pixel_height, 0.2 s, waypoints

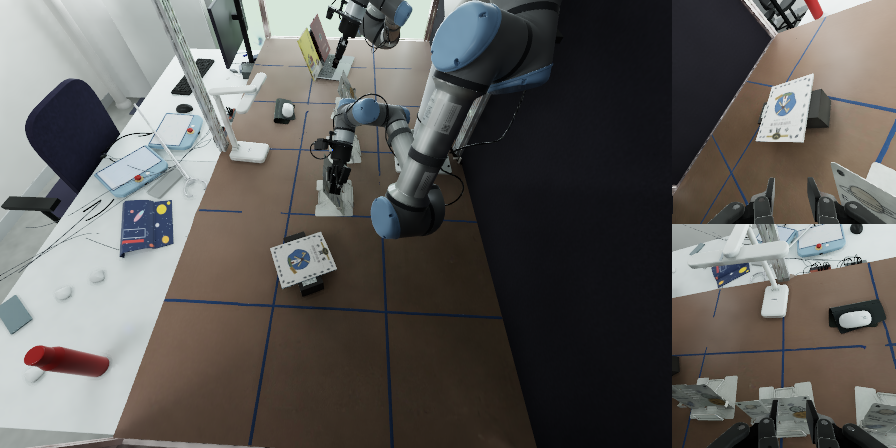R -6 630 1213, -39 90 -21, 5 24 97, 34. L -7 821 683, -17 63 -75, -47 62 63, 40. Camera 1008, 0 84 55, 100 0 0

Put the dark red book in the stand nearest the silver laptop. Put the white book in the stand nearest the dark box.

R331050379507525493499 L340207160472543495499
